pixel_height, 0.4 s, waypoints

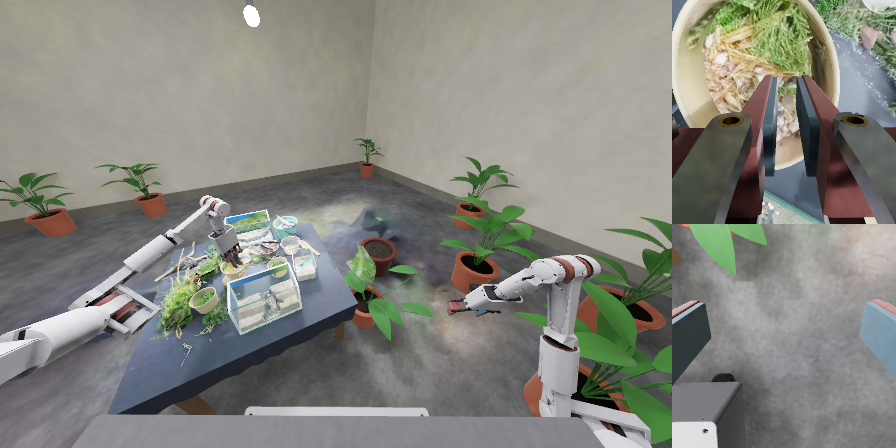R 411 580 354, -1 95 31, 100 2 -3, 78. L -444 606 603, -3 100 9, 41 -7 91, 11. Base. Camera 716, 0 55 84, 100 0 0

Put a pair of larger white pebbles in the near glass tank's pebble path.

R462313137 L237267106500500500501 B500500500
